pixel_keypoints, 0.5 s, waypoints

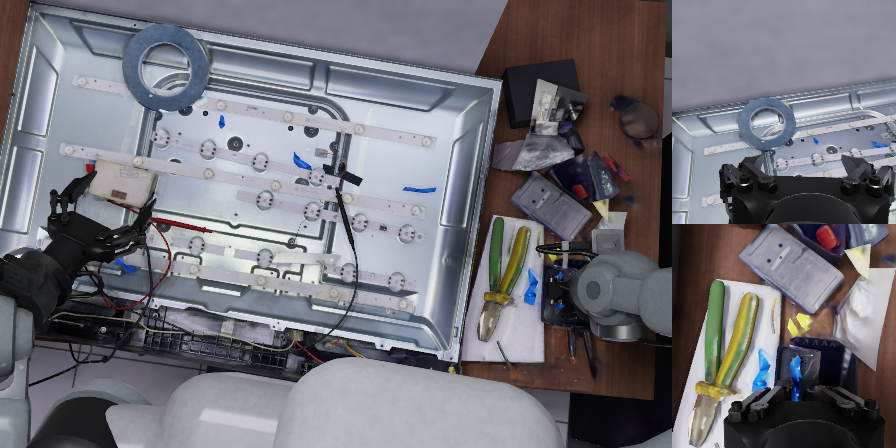R 344 102 1323, 0 8 100, 100 -1 1, 12. L -282 -48 1144, 35 -64 69, 91 41 -8, 89. Camera 1361, 0 -17 -99

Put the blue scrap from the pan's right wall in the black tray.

R743598503712597503729597503
